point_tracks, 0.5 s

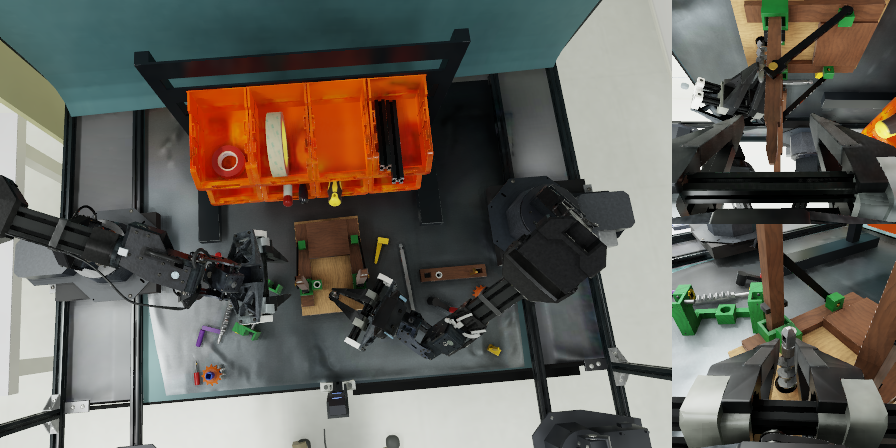R 4 146 936, -86 -39 34, 48 -85 22, 10. L -96 98 818, 51 14 85, -10 -97 22, 54. Camera 1043, 0 -22 -98
0: (390.4, 322.4, 0.895)
1: (334.5, 301.7, 0.932)
2: (341.3, 289.0, 0.939)
10: (235.7, 275.8, 0.716)
11: (280.9, 258.3, 0.826)
12: (284.1, 299.5, 0.810)

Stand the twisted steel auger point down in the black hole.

0: (386.8, 321.8, 0.908)
1: (333.1, 299.1, 0.946)
2: (337.7, 290.6, 0.951)
10: (235.7, 275.8, 0.717)
11: (280.9, 258.0, 0.827)
12: (284.2, 299.8, 0.810)
